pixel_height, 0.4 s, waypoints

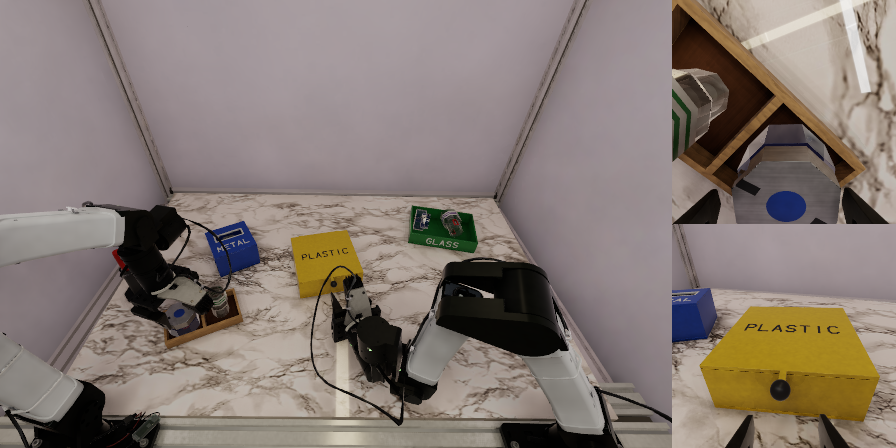R 26 577 435, -35 8 93, 94 2 35, 40. L -324 586 395, 12 99 -3, -34 2 -94, 74. Camera 643, 1 65 76, 100 -2 0

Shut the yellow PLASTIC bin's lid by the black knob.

R342295065500500500501 L171309079494500501501
